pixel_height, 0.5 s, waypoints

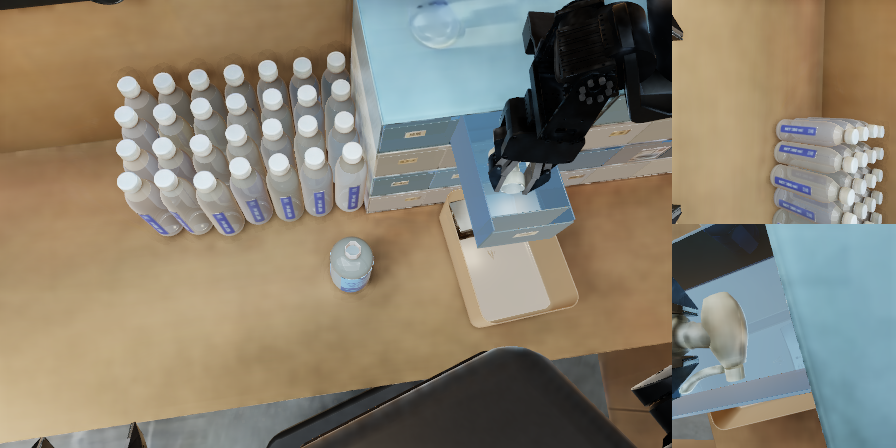R 233 545 261, 3 99 -15, 99 -5 -13, 30. L -308 641 -42, -10 57 81, 99 -3 15, 107. Camera 844, 0 94 34, 100 0 0

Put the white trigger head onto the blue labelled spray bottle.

R521165330501500500470
